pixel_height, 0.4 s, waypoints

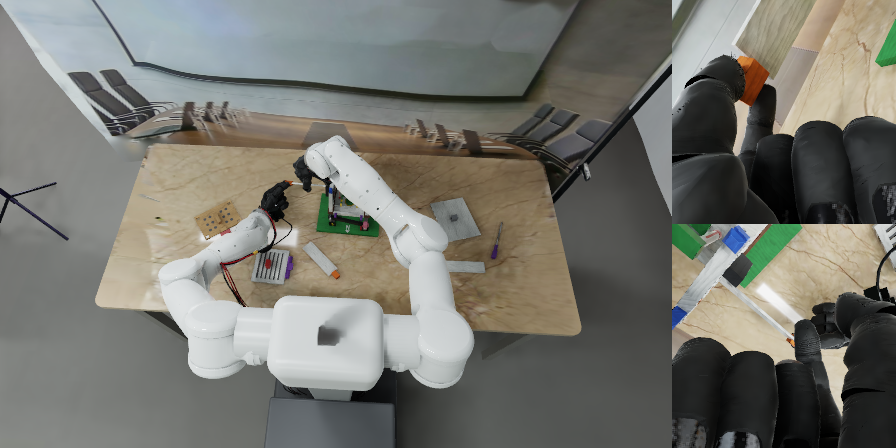R -99 1048 689, -33 85 -42, 14 -39 -91, 24, tips 8 -129 187, 11 -163 188, -3 -130 114, 11 -124 105, 25 -126 96. L -182 1179 792, 57 -51 64, 7 81 59, 15, tips -9 144 198, -11 157 185, -25 138 99, -4 131 97, 12 130 94. Camera 1308, -1 88 47, 100 1 0

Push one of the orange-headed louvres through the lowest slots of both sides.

R308186260500500500503t500500500i500500500l500500500 L292183129500501500485t500500500i500500500
